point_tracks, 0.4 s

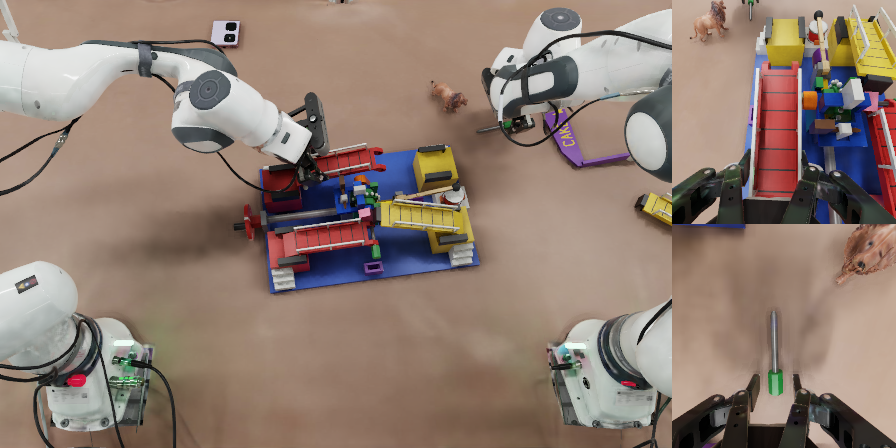R 441 -258 1172, 9 34 94, -22 -91 35, 40. L -32 -125 1014, 47 24 85, 15 93 -34, 52. Camera 1027, -1 -35 -94
0: (523.8, 93.5, 1.060)
1: (514.3, 132.1, 1.162)
2: (505.9, 112.2, 1.183)
10: (291.0, 146.0, 0.913)
11: (323.7, 181.5, 1.002)
12: (319.3, 152.4, 1.027)

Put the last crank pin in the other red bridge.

0: (523.7, 94.0, 1.062)
1: (514.2, 132.5, 1.163)
2: (505.9, 112.7, 1.185)
10: (289.2, 150.2, 0.919)
11: (320.1, 177.7, 1.015)
12: (318.1, 165.0, 1.026)
